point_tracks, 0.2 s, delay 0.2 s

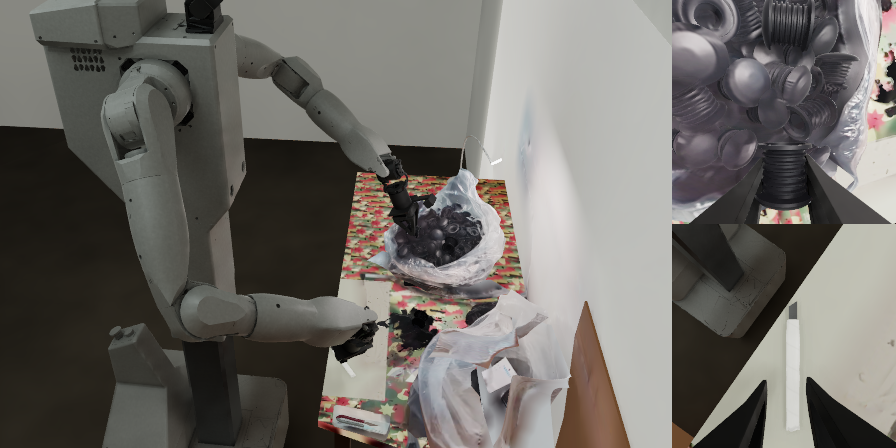R 18 349 1853, -23 50 84, 87 -28 40, 31. L 237 16 2135, 38 83 40, -36 54 -76, 31. Base. Camera 1382, 0 -83 -56
0: (353.9, 337.9, 1.753)
1: (334.5, 357.5, 1.843)
2: (350.9, 350.8, 1.863)
10: (399.4, 196.3, 2.087)
11: (410.4, 233.8, 2.116)
12: (415.0, 224.9, 2.155)
base: (0.000, 0.000, 0.000)

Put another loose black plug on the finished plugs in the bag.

0: (354.1, 337.8, 1.754)
1: (333.6, 357.8, 1.843)
2: (352.4, 350.1, 1.867)
10: (399.4, 196.2, 2.089)
11: (411.8, 230.9, 2.130)
12: (413.6, 227.4, 2.145)
